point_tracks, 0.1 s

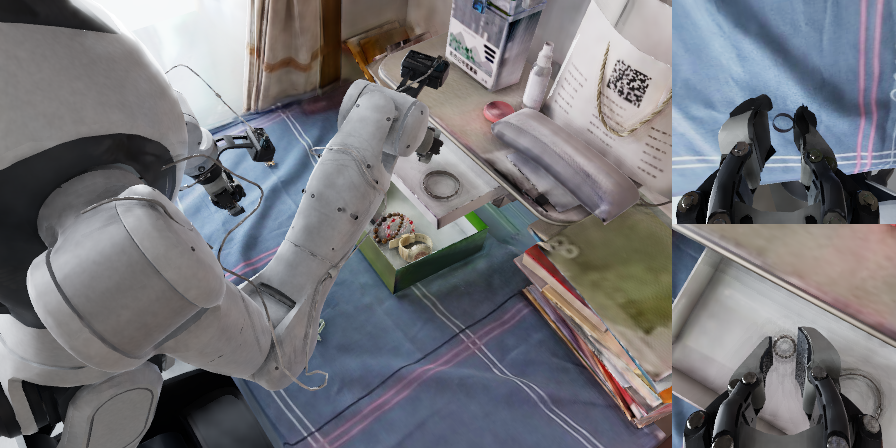R 141 -136 1013, 33 -2 94, 88 37 -30, 20. L -190 -34 1150, 28 51 81, 43 69 -58, 17. Camera 920, 1 -64 -77
0: (404.6, 133.6, 0.900)
1: (409.6, 138.2, 1.019)
2: (431.6, 146.1, 1.007)
10: (206.2, 169.3, 1.052)
11: (238.6, 212.8, 1.139)
12: (232.0, 199.7, 1.161)

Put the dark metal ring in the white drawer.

0: (405.9, 133.4, 0.905)
1: (415.8, 141.1, 1.022)
2: (426.8, 145.1, 1.016)
10: (206.6, 168.7, 1.053)
11: (237.5, 209.0, 1.145)
12: (233.9, 201.9, 1.156)
